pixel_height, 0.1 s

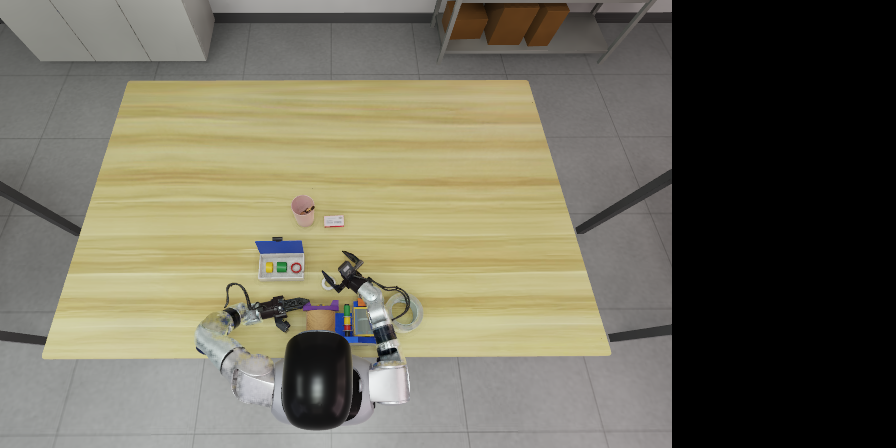R -1 1038 322, -64 33 70, -72 8 -69, 84. L -86 1032 200, 98 0 21, 0 -100 -1, 12. Camera 1101, 0 92 40, 100 0 0

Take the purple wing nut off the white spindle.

R335263063 L306301069500500501493
